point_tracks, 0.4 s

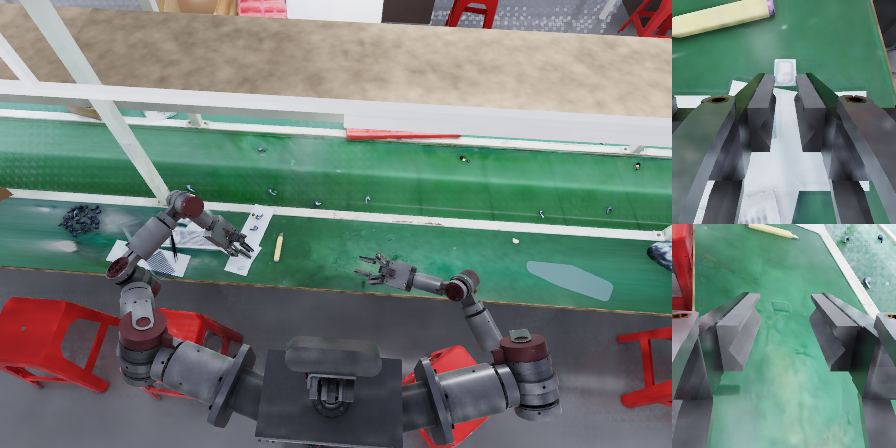R 88 144 1381, -75 -15 65, 32 -94 15, 34. L -323 106 1456, 45 51 73, -28 86 -42, 13. Camera 1375, 1 -49 -87
0: (390.0, 273.2, 1.303)
1: (358.8, 272.8, 1.377)
2: (363.6, 258.0, 1.385)
10: (226.9, 237.1, 1.368)
11: (246.6, 256.8, 1.449)
12: (250.0, 248.8, 1.463)

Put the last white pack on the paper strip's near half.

0: (390.0, 273.2, 1.303)
1: (358.8, 273.0, 1.377)
2: (363.7, 257.8, 1.385)
10: (211.1, 236.3, 1.379)
11: (231.1, 256.2, 1.460)
12: (234.0, 249.5, 1.473)
